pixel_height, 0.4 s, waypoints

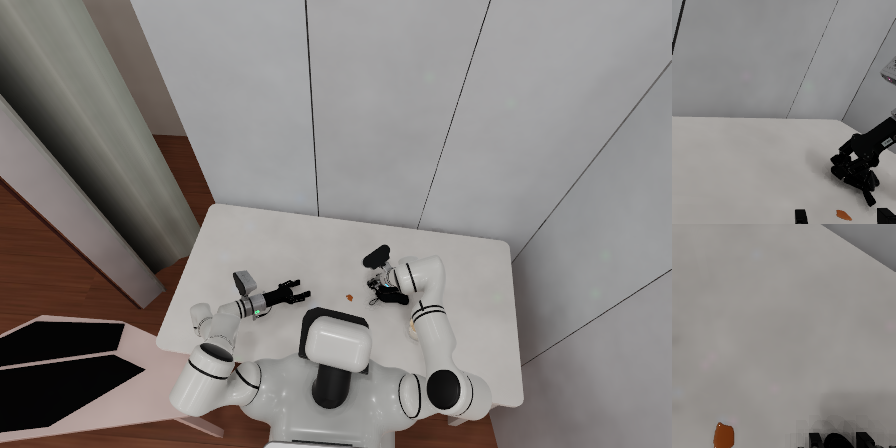R 140 1292 610, -22 90 39, 79 -7 60, 34. L -112 1232 549, 84 30 45, 54 -39 -75, 64. Camera 1326, 0 84 55, 100 0 0

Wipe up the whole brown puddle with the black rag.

R368283033500500500496
